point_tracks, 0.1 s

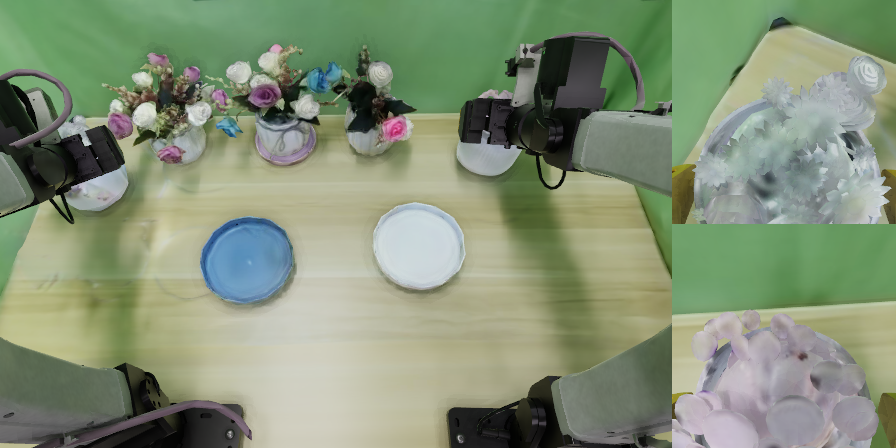R 265 -162 633, 5 -31 95, 100 4 -4, 94. L -407 -99 615, -33 -25 91, 89 -40 21, 93. Camera 584, -1 -48 -88
0: (537.0, 127.7, 0.520)
1: (468.0, 119.9, 0.635)
2: (541.0, 122.1, 0.631)
10: (44.2, 168.9, 0.506)
11: (107.8, 146.0, 0.627)
12: (31.4, 173.1, 0.603)

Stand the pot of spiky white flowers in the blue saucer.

0: (537.0, 127.7, 0.520)
1: (469.1, 120.0, 0.635)
2: (539.8, 122.1, 0.631)
10: (44.3, 168.9, 0.506)
11: (106.7, 146.4, 0.627)
12: (32.6, 172.7, 0.603)
